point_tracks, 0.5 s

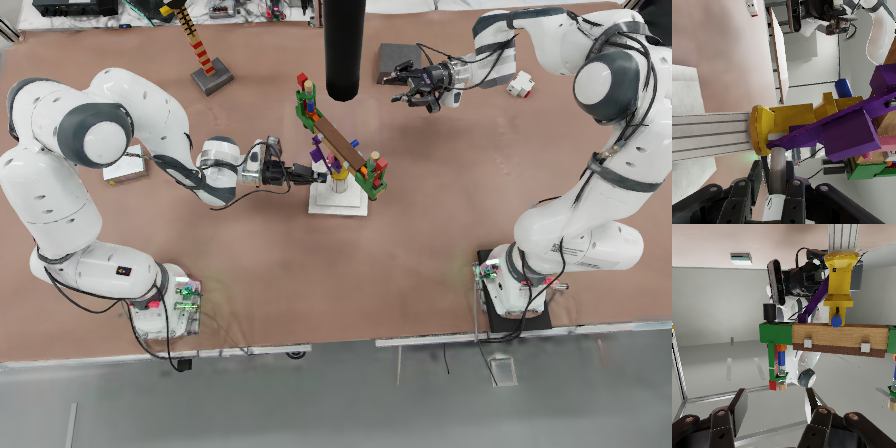R 149 -366 1020, -92 30 -25, 36 90 -25, 54. L -39 -134 1095, 99 10 5, 6 -19 -98, 22. Camera 1164, 0 -29 -96
0: (428.7, 80.8, 1.050)
1: (385.4, 78.9, 1.029)
2: (396.1, 100.9, 1.011)
10: (281.5, 173.8, 1.089)
11: (322.8, 175.9, 1.074)
12: (322.4, 180.3, 1.115)

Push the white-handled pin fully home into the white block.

0: (428.7, 80.8, 1.049)
1: (385.4, 78.8, 1.029)
2: (396.1, 100.9, 1.011)
10: (281.1, 173.6, 1.086)
11: (322.4, 177.3, 1.082)
12: (322.2, 179.4, 1.102)
